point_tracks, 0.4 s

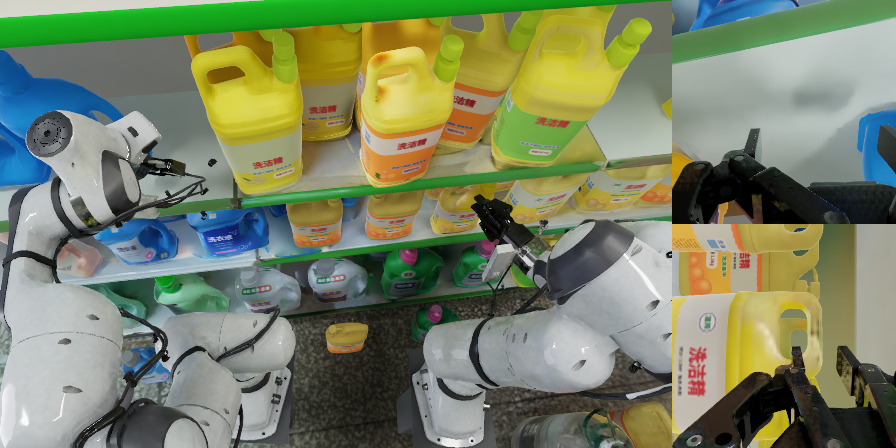R 373 -54 1081, -50 -68 53, -5 -59 -81, 32. L -389 -115 911, 2 3 100, -100 -6 2, 87. Camera 1138, 1 -49 -87
0: (511.4, 235.1, 1.017)
1: (475.9, 209.3, 1.102)
2: (480.3, 197.0, 1.060)
10: (132.5, 162.2, 0.791)
11: (136.3, 170.4, 0.912)
12: (184.3, 173.4, 0.910)

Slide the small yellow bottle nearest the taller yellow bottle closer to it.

0: (501.1, 228.5, 1.033)
1: (468.8, 201.4, 1.116)
2: (473.5, 189.3, 1.073)
